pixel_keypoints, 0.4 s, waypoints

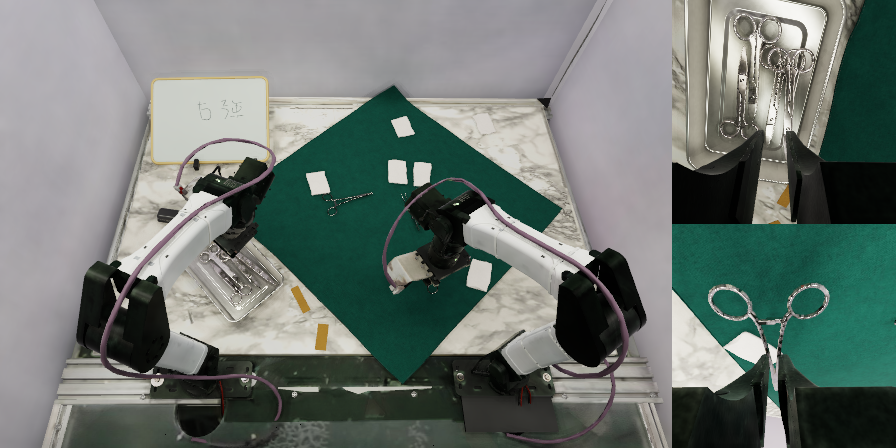R 239 93 947, 1 50 86, -47 -76 45, 10. L -216 45 934, -39 20 90, 59 -69 41, 22. Camera 946, 1 -49 -87

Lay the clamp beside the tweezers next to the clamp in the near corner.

R667517508649564508650552504 L410516500404523499392540501
